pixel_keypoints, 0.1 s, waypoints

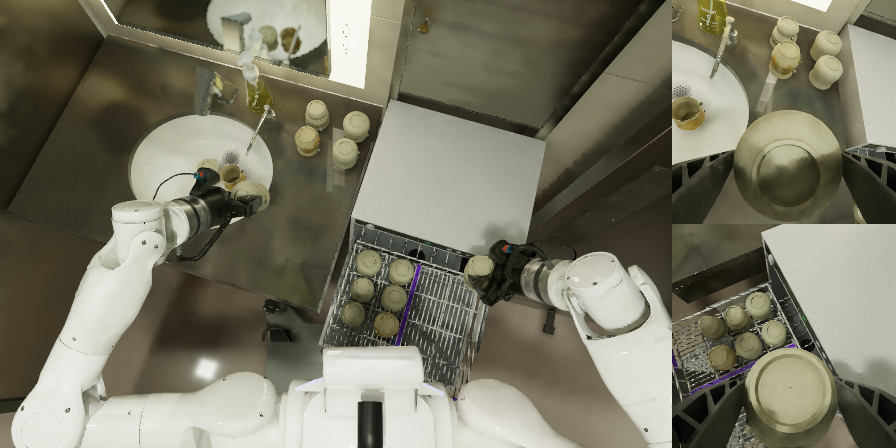R 293 88 920, -34 -4 94, 68 -70 22, 50. L -199 -57 989, 40 -26 88, 92 14 -38, 71. Camera 1135, -1 -31 -95

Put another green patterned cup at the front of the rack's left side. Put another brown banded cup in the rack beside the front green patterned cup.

R687577500634580501652549498 L399475510452466501423455505
